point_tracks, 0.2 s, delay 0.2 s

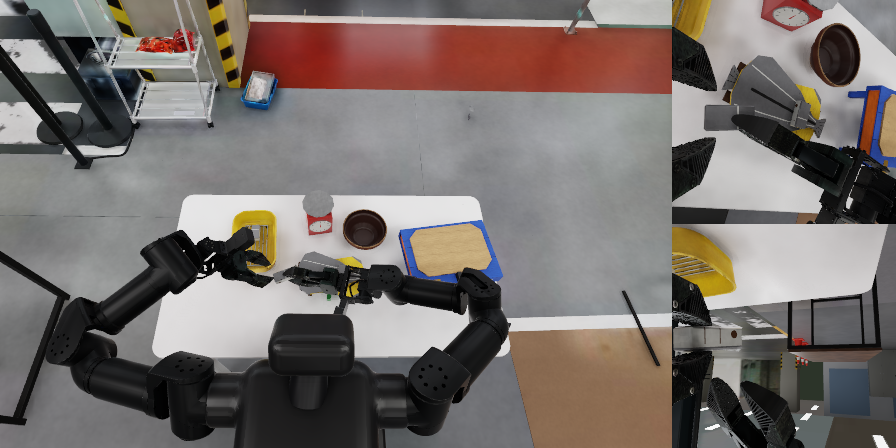R -152 158 1247, -96 -11 24, -15 -51 -85, 22. L -199 144 1208, 60 27 75, 30 80 -52, 46. Camera 1374, 2 -49 -87
0: (324.1, 280.5, 1.219)
1: (288.7, 277.6, 1.265)
2: (285.3, 272.2, 1.230)
10: (238.4, 264.2, 1.118)
11: (272.0, 281.4, 1.191)
12: (267.4, 262.5, 1.225)

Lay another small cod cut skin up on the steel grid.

0: (324.1, 280.4, 1.218)
1: (288.1, 276.6, 1.258)
2: (286.0, 273.2, 1.237)
10: (246.5, 267.5, 1.136)
11: (279.1, 284.5, 1.209)
12: (274.3, 265.9, 1.244)
